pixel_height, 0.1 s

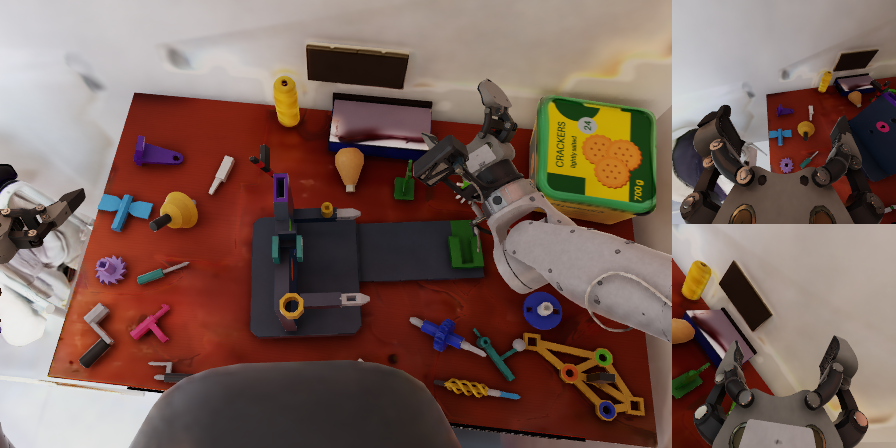R 172 626 433, -42 -5 91, 61 -75 24, 113. L -372 558 284, 24 27 93, 97 3 -26, 121. Camera 852, 0 93 37, 100 0 0

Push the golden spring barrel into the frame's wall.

R469122218490505498490
